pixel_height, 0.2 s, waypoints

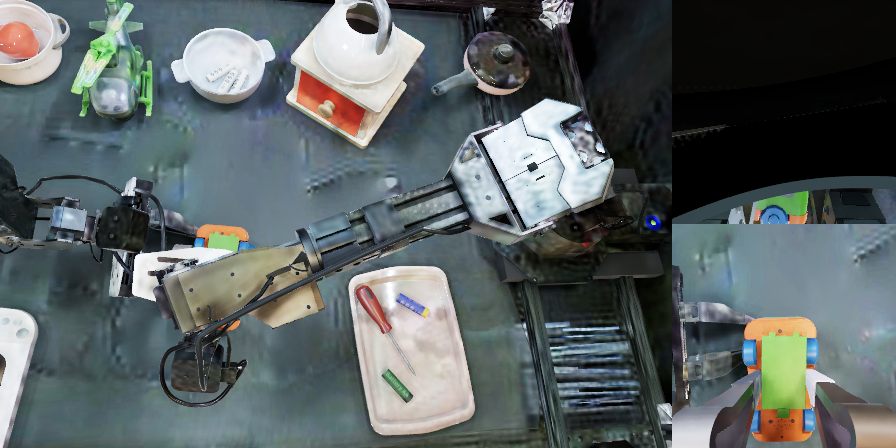R -37 611 169, 4 93 38, 100 -1 -6, 34. L -71 699 213, 91 41 2, 5 -16 99, 22. Camera 713, 16 92 35, 99 -17 0

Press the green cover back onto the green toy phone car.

R218265090500500497488 L200249014500500500478
